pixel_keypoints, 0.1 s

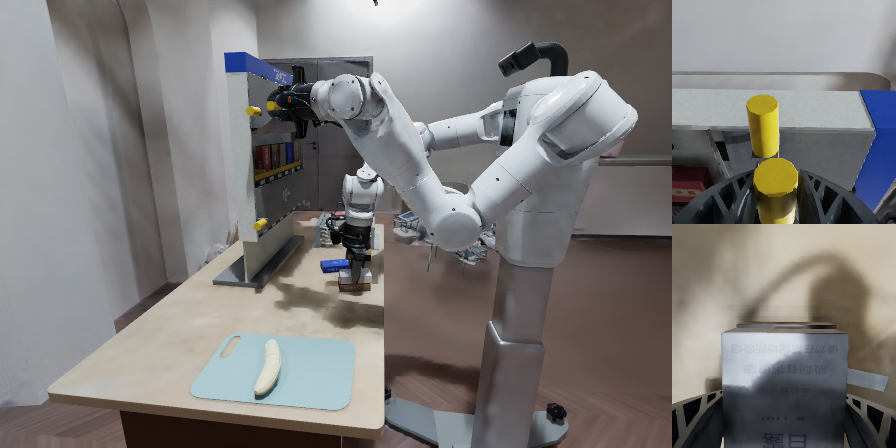R 56 148 993, -8 96 26, -8 -27 96, 55. L -146 -276 807, -77 -17 62, 0 -96 -27, 20. Camera 447, 0 -96 -27

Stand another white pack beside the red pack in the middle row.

R523504492518571497515557489 L475321500438313501438336499
